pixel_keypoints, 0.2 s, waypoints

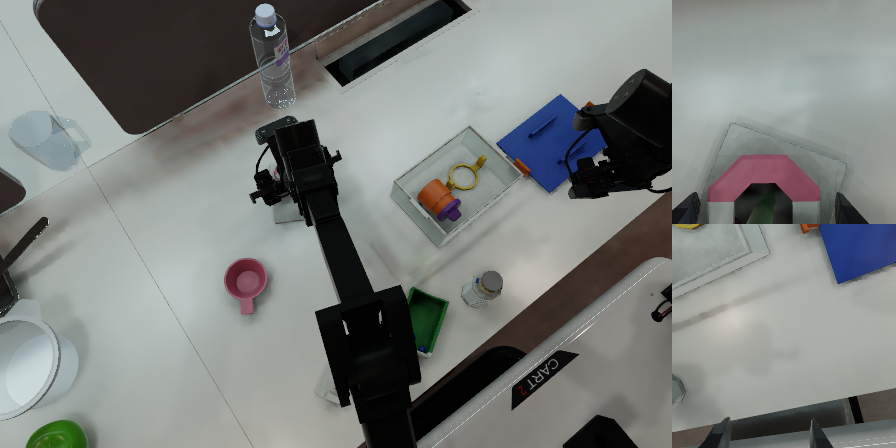R 386 -51 691, -16 33 93, 96 -18 23, 39. L -87 -94 836, -28 -19 94, 89 -43 18, 65. Camera 772, 0 -37 -93

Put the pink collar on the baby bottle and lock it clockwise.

R811396500734456500763446499 L467434499467416497440434503
